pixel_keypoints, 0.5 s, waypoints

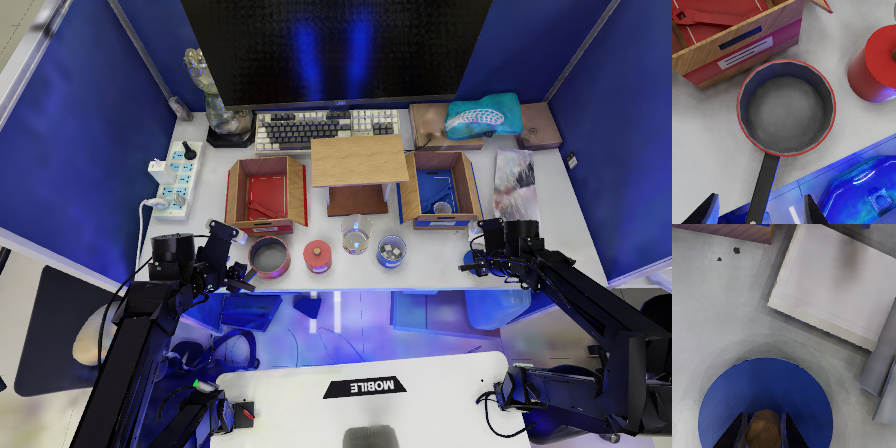R 361 92 844, -5 4 100, 98 -17 6, 17. L -214 83 713, 25 -12 96, 91 37 -19, 40. Camera 833, -2 -44 -90

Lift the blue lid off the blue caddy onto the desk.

R669561507638557507646554506 L363582500413568499387549501
